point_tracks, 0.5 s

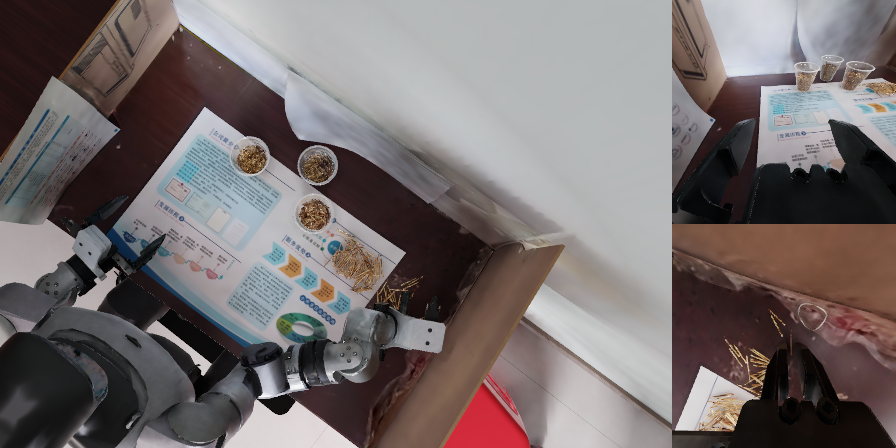R 123 168 1162, 46 9 89, -17 99 -2, 9. L -312 -8 1118, 69 -64 35, 70 72 -5, 81. Camera 1187, -1 -8 -100
0: (381.1, 327.7, 1.056)
1: (411.3, 316.2, 1.162)
2: (408.3, 333.7, 1.162)
10: (80.7, 268.7, 1.077)
11: (163.1, 241.9, 1.116)
12: (120.0, 196.6, 1.121)

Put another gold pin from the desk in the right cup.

0: (380.9, 327.1, 1.062)
1: (410.6, 319.1, 1.168)
2: (408.5, 331.0, 1.168)
10: (80.7, 268.7, 1.077)
11: (163.0, 241.9, 1.116)
12: (120.0, 196.6, 1.121)
